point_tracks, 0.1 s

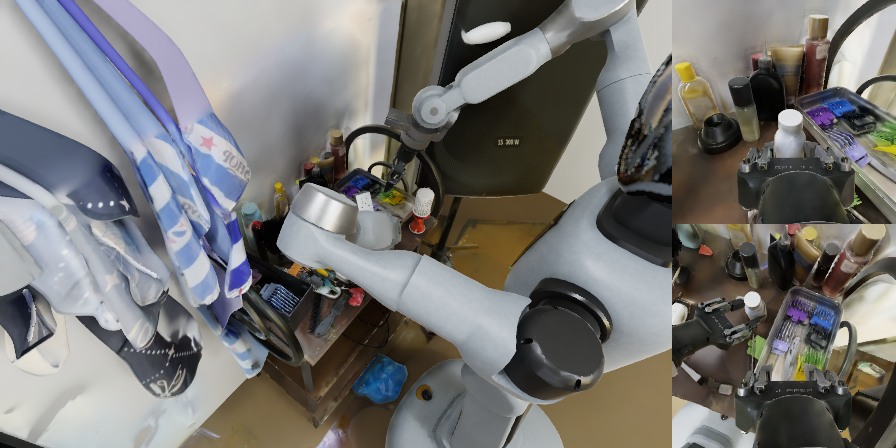R 153 -118 1121, -24 52 82, 33 -75 57, 46. L 17 -43 1182, -29 -22 93, 93 -28 23, 43. Camera 917, 0 -64 -77
0: (403.7, 157.2, 1.022)
1: (385.1, 192.0, 1.102)
2: (390.7, 176.3, 1.140)
10: (354.3, 217.8, 1.070)
11: (350.8, 207.3, 1.189)
12: (331.8, 212.8, 1.175)

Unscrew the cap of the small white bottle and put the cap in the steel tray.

0: (403.7, 157.2, 1.022)
1: (385.0, 191.9, 1.102)
2: (390.7, 176.3, 1.140)
10: (356.3, 215.9, 1.056)
11: (349.8, 206.3, 1.173)
12: (336.2, 210.2, 1.163)
